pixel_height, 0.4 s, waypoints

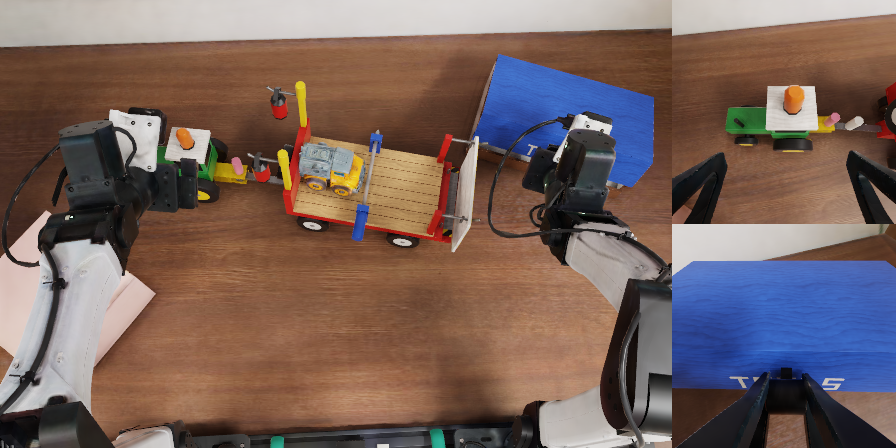R 358 786 424, 26 58 77, 95 1 -32, 24. L -247 717 367, 8 70 71, 100 -1 -10, 90. Camera 898, 0 93 36, 100 0 0

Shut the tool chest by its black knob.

R555162090500502500497 L163166180500500500501
